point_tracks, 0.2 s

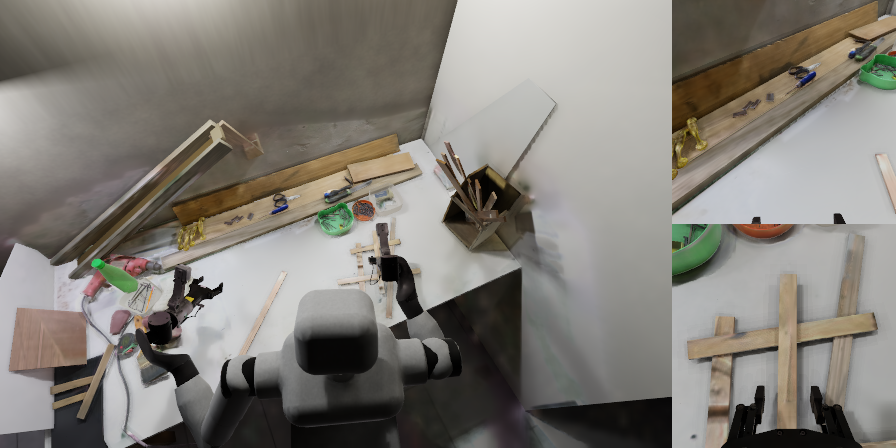R 171 136 1385, -2 -4 100, 100 -6 1, 45. L -443 209 1227, 26 -37 89, 95 26 -16, 71. Camera 1311, -2 -51 -86
0: (383.5, 262.6, 1.265)
1: (370.8, 258.7, 1.384)
2: (386.9, 257.7, 1.385)
10: (188.9, 302.6, 1.120)
11: (222.0, 286.9, 1.219)
12: (199.1, 279.4, 1.234)

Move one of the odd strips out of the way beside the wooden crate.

0: (382.8, 264.6, 1.275)
1: (370.4, 260.8, 1.395)
2: (386.2, 260.0, 1.396)
